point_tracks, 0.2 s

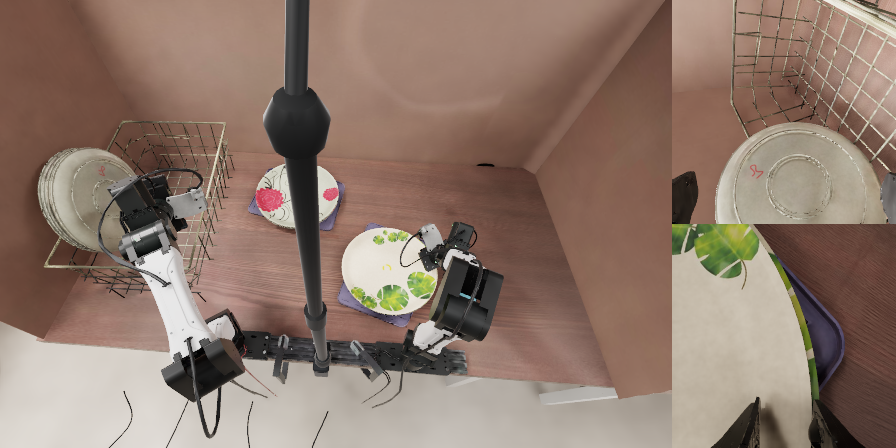R 296 96 1041, -11 0 99, 91 -40 10, 21. L -415 -65 775, -31 -40 86, 18 87 47, 89. Camera 964, 2 -54 -84
0: (442.5, 257.0, 0.922)
1: (420.7, 255.7, 1.039)
2: (431.8, 250.6, 1.043)
10: (157.3, 216.4, 0.671)
11: (175.1, 217.2, 0.800)
12: (156.0, 176.5, 0.749)

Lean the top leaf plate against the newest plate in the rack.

0: (441.9, 258.4, 0.927)
1: (414.8, 259.3, 1.036)
2: (425.0, 255.5, 1.048)
10: (176.7, 224.7, 0.670)
11: (200.5, 225.1, 0.802)
12: (189.9, 183.2, 0.757)
